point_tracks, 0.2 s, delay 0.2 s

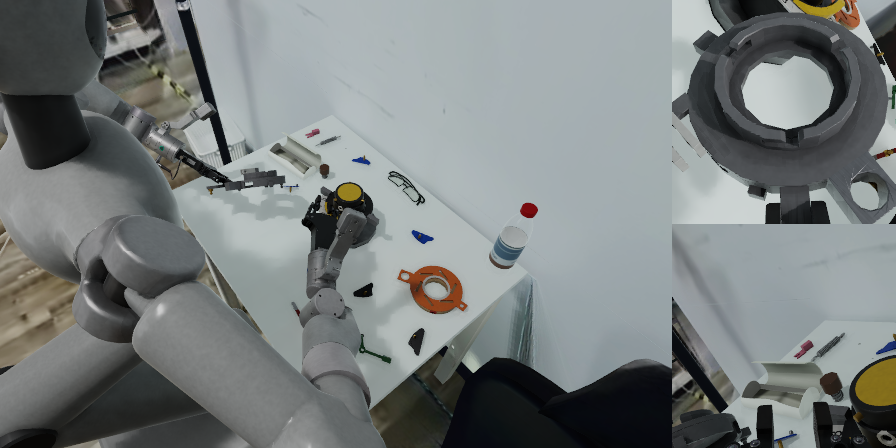R -26 -43 911, 0 -80 59, 91 25 34, 22. L -277 -105 1052, 84 53 13, 8 11 -99, 16. Camera 878, 0 -63 -78
0: (322.7, 250.1, 0.839)
1: (315.3, 201.7, 0.904)
2: (332.6, 206.8, 0.918)
10: (185.2, 156.7, 1.037)
11: (225.7, 182.7, 1.034)
12: (228.2, 182.5, 1.070)

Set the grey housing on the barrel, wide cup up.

0: (322.5, 251.0, 0.841)
1: (315.4, 202.7, 0.906)
2: (332.4, 207.8, 0.919)
10: (195.5, 159.0, 1.025)
11: (235.3, 182.1, 1.006)
12: (237.0, 184.4, 1.026)
